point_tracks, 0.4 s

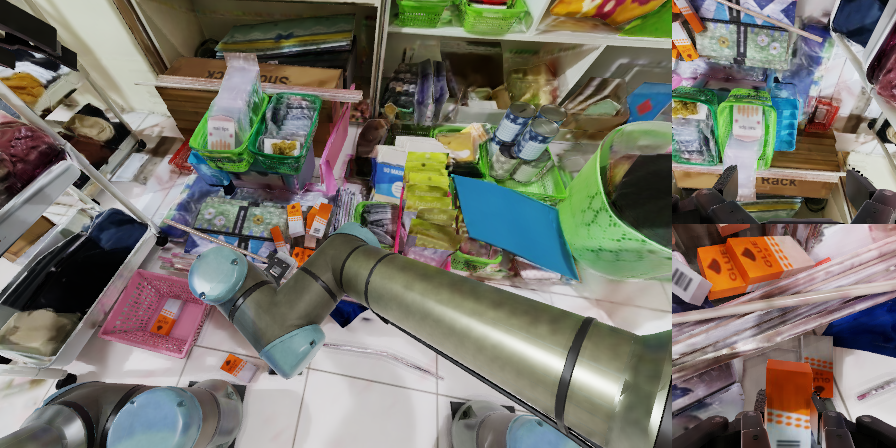R -118 194 641, 13 41 90, 84 44 -32, 35. L -409 -227 384, 6 -4 100, -100 -4 6, 87. Camera 750, -3 -51 -86
0: (267.4, 298.1, 0.533)
1: (276.6, 300.5, 0.650)
2: (295.1, 313.1, 0.632)
10: (-95.8, -6.8, 0.264)
11: (8.5, 61.9, 0.387)
12: (80.2, 62.0, 0.380)

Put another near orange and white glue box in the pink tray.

0: (266.1, 297.1, 0.531)
1: (275.4, 299.6, 0.648)
2: (293.8, 312.2, 0.630)
10: (-95.5, -6.3, 0.264)
11: (8.6, 62.1, 0.387)
12: (80.3, 62.3, 0.381)
